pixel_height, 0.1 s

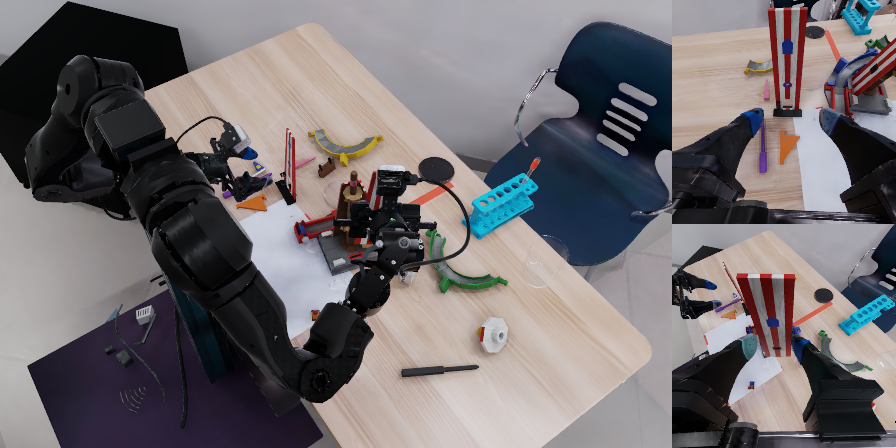R 80 855 632, -8 57 82, 100 9 4, 43. L -142 977 819, 77 49 41, 46 3 -89, 69. Camera 1094, 1 82 57, 100 -1 0

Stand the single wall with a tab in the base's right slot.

R372218204501490499457 L264168108497500500501
